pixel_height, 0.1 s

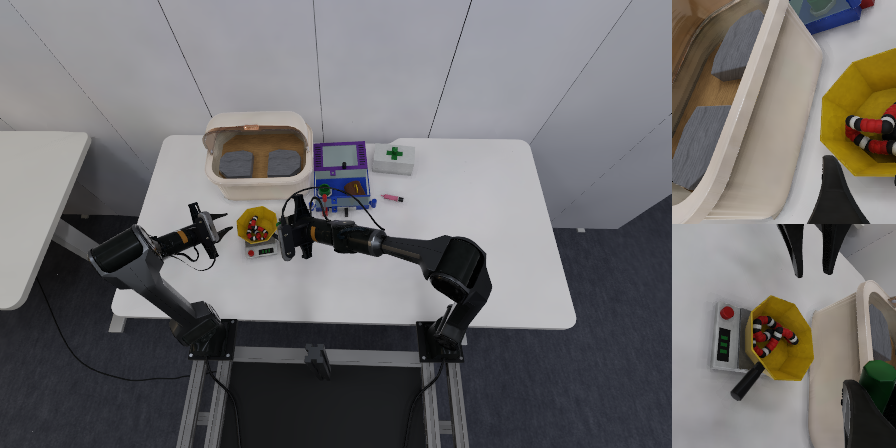R -149 847 436, -71 56 43, -11 -69 71, 15. L -344 942 490, 59 49 64, 30 60 -74, 35. Camera 1079, -1 89 45, 100 2 0

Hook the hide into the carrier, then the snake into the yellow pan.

R303230184507506460485 L225222137500500500501
